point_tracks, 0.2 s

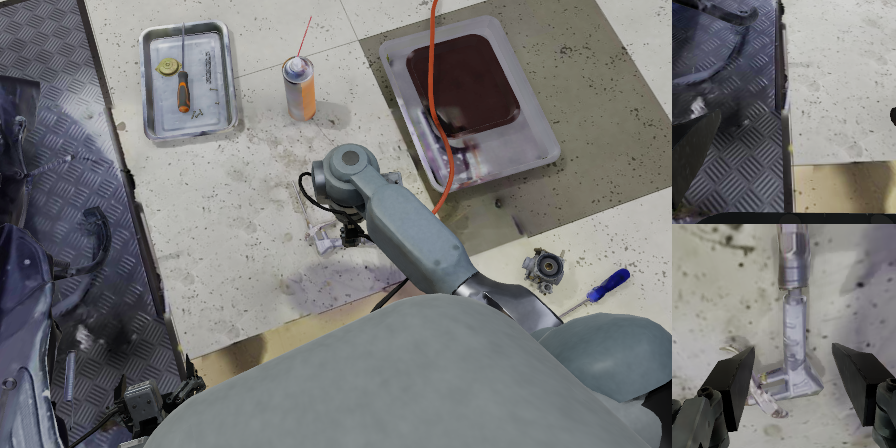R 24 17 1208, 0 33 95, 13 94 -32, 53. L -291 227 955, -26 -53 81, 95 -30 10, 101. Camera 1209, 0 -33 -94
0: (349.0, 212.0, 1.095)
1: (345.3, 215.6, 1.220)
2: (350.0, 249.2, 1.196)
10: (157.0, 424.3, 0.858)
11: (192.7, 352.4, 0.962)
12: (119.0, 376.6, 0.949)

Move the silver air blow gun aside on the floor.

0: (349.4, 218.9, 1.127)
1: (346.2, 222.2, 1.252)
2: (350.7, 254.9, 1.228)
